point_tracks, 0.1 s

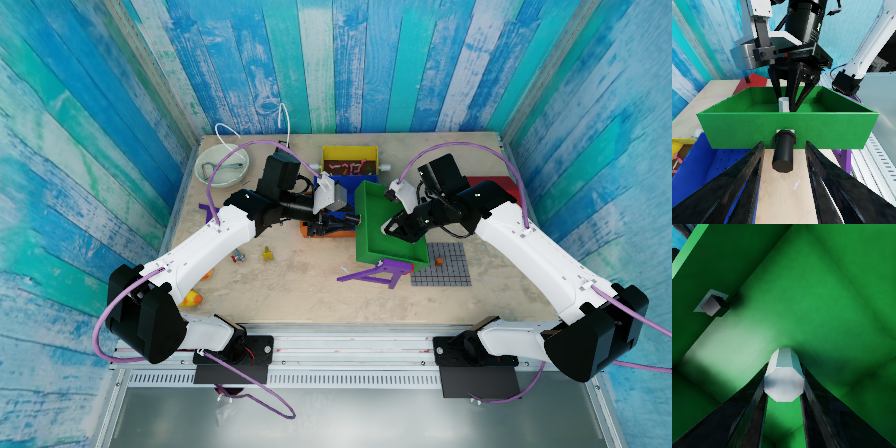R 133 9 730, -55 24 80, 66 -47 59, 26. L 30 -15 700, 93 18 33, 0 87 -48, 43. Camera 852, -2 -49 -87
0: (432.1, 214.7, 0.634)
1: (386.4, 232.6, 0.717)
2: (397.1, 223.3, 0.744)
10: (298.1, 207.0, 0.660)
11: (349.3, 229.8, 0.685)
12: (348.7, 205.9, 0.715)

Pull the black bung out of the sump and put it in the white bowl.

0: (432.1, 214.7, 0.634)
1: (389.5, 229.9, 0.724)
2: (394.1, 225.8, 0.736)
10: (298.0, 207.3, 0.660)
11: (349.2, 229.9, 0.685)
12: (348.7, 206.3, 0.715)
